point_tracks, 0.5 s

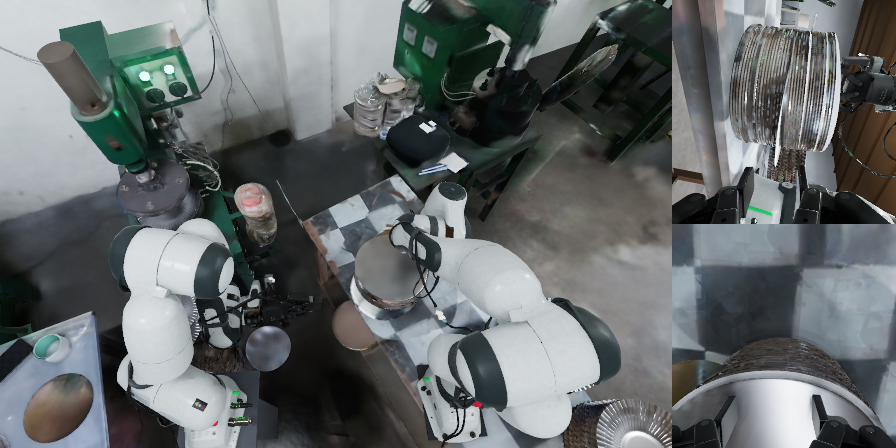R 256 103 1172, -6 52 85, 48 76 -43, 65. L -57 251 1146, 99 -7 14, 6 -64 -76, 40. Camera 1211, 0 -51 -86
0: (425.3, 237.6, 1.070)
1: (407.7, 245.5, 1.190)
2: (422.9, 266.5, 1.154)
10: (279.6, 307.3, 1.130)
11: (318.2, 298.8, 1.123)
12: (317.7, 307.9, 1.169)

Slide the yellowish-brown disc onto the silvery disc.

0: (425.5, 243.4, 1.083)
1: (407.6, 251.9, 1.202)
2: (423.2, 272.3, 1.164)
10: (282.2, 310.3, 1.137)
11: (320.7, 302.3, 1.130)
12: (320.0, 310.8, 1.177)
